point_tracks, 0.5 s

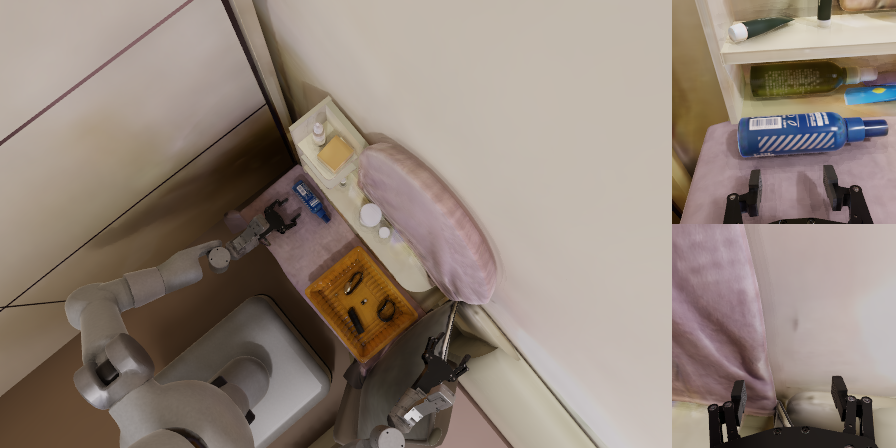R 271 292 1226, 63 -70 33, 75 66 -5, 71. L -138 -41 1559, 74 -57 37, 63 77 -8, 52. Camera 1577, 0 -10 -99
0: (422.5, 390.3, 1.186)
1: (437.4, 336.0, 1.228)
2: (467.1, 361.9, 1.224)
10: (257.7, 233.3, 1.515)
11: (297.3, 219.4, 1.556)
12: (282.1, 200.8, 1.562)

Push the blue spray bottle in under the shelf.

10: (266.5, 225.8, 1.531)
11: (305.6, 212.3, 1.572)
12: (290.2, 193.6, 1.578)
